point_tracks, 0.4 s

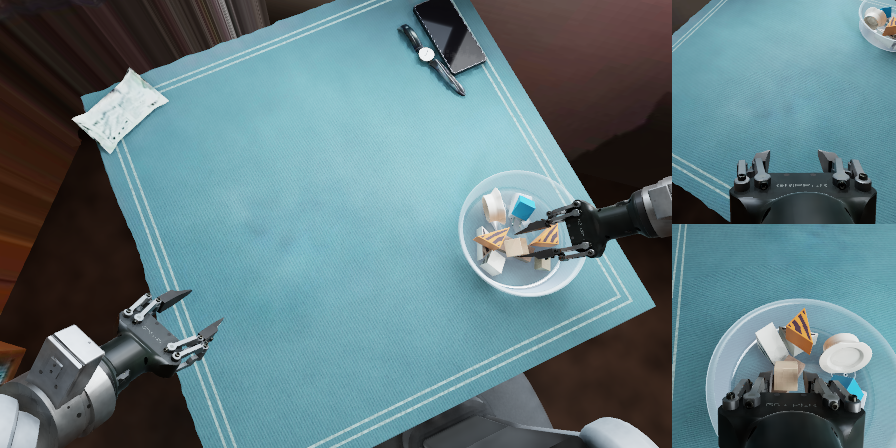R 323 35 742, -65 27 71, -15 -96 23, 37. L -183 114 592, 35 -24 91, 78 61 -14, 59. Camera 764, 1 -23 -97
0: (598.9, 225.7, 0.657)
1: (527.6, 260.5, 0.736)
2: (519.3, 228.6, 0.748)
10: (135.7, 351.0, 0.483)
11: (224.4, 325.7, 0.586)
12: (182.0, 288.7, 0.598)

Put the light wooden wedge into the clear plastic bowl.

0: (611.3, 222.1, 0.628)
1: (535.7, 258.5, 0.706)
2: (527.0, 225.7, 0.719)
10: (135.5, 350.9, 0.483)
11: (224.3, 325.7, 0.586)
12: (181.9, 288.6, 0.597)
